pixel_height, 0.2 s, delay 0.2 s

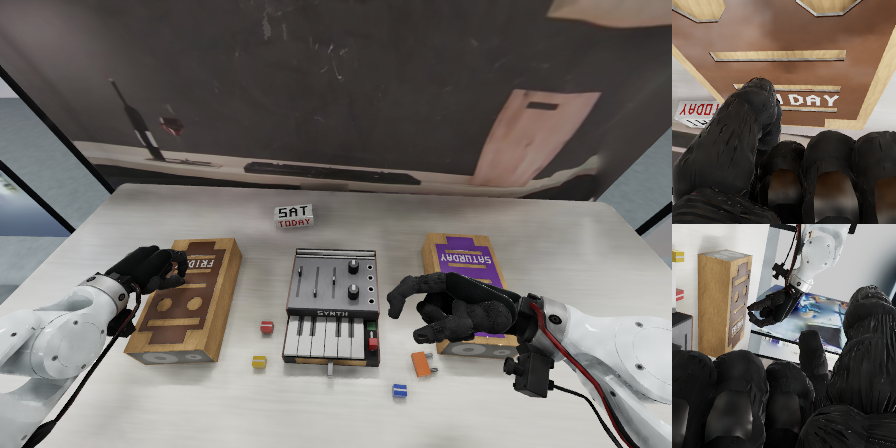R 82 332 135, -89 -27 -38, 46 -43 -77, 31, tips -7 -121 184, -11 -168 184, -4 -125 121, 9 -128 111, 20 -126 100. L -316 500 311, 62 73 28, -41 0 91, 0, tips 13 136 176, 3 154 177, 1 124 124, 13 124 111, 23 124 101. Camera 613, -1 74 67, 100 1 0

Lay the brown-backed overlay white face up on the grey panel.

R364307292448503487499t500500500 L192287083500500500500t500500500
